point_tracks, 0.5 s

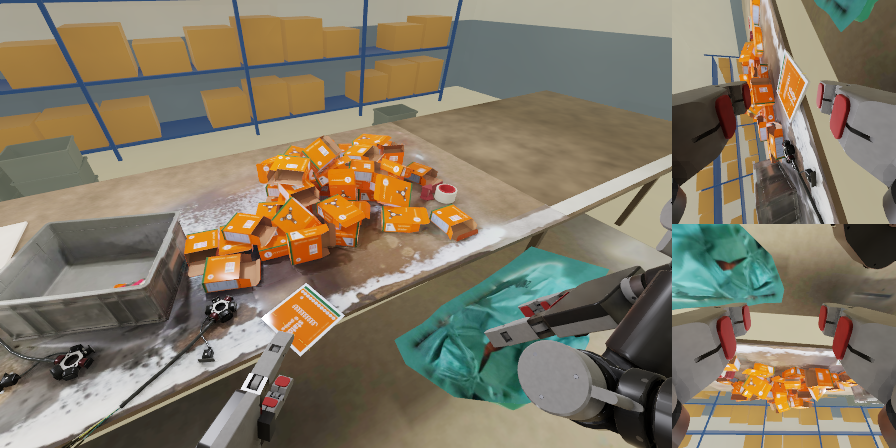R 404 231 672, -21 48 85, -86 32 -39, 106. L -114 306 654, 25 -28 93, -9 95 31, 106. Base. Camera 733, 0 -78 -63
0: (555.0, 312.9, 0.570)
1: (527.1, 312.2, 0.697)
2: (492.9, 337.0, 0.647)
10: (258.7, 405.8, 0.543)
11: (284.3, 381.7, 0.673)
12: (286.4, 336.9, 0.634)
base: (0.000, 0.000, 0.000)

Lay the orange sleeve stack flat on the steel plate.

0: (554.8, 312.8, 0.570)
1: (527.1, 312.1, 0.697)
2: (492.7, 336.9, 0.648)
10: (270.0, 415.9, 0.602)
11: (293.1, 378.2, 0.724)
12: (293.1, 356.2, 0.690)
base: (0.000, 0.000, 0.002)
